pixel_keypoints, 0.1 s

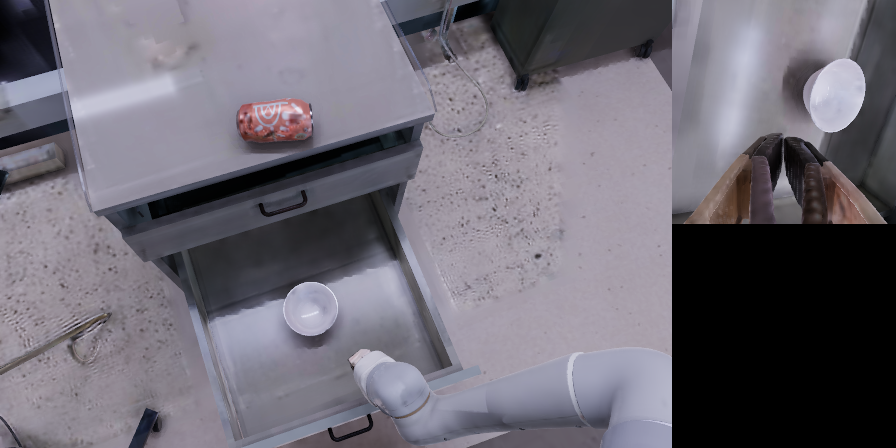R 40 277 1123, -31 -2 95, -52 -83 -19, 0. Camera 829, 0 -36 -93

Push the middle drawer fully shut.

R559764472540743476535731478
